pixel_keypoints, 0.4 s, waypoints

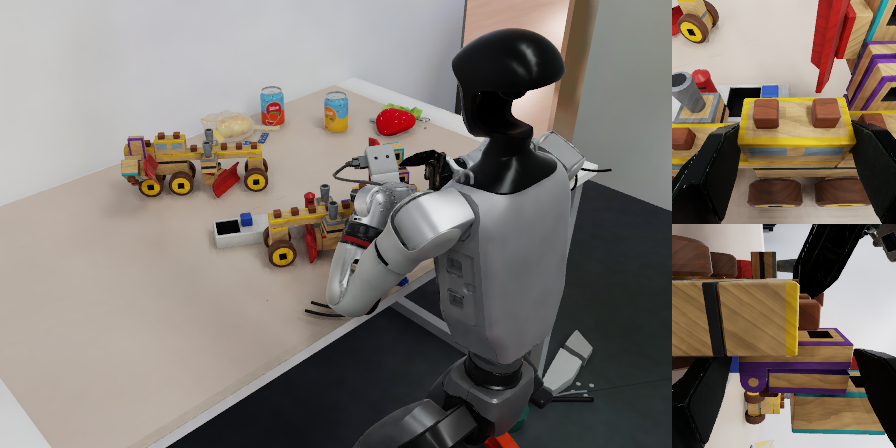R 130 -77 1321, -91 23 -34, -1 -84 -54, 78. L 67 -57 1270, -21 -11 97, 97 -15 19, 63. Camera 754, -1 -84 -54

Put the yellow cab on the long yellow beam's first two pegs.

R633418507578470507582400505 L555461500555450499518458501
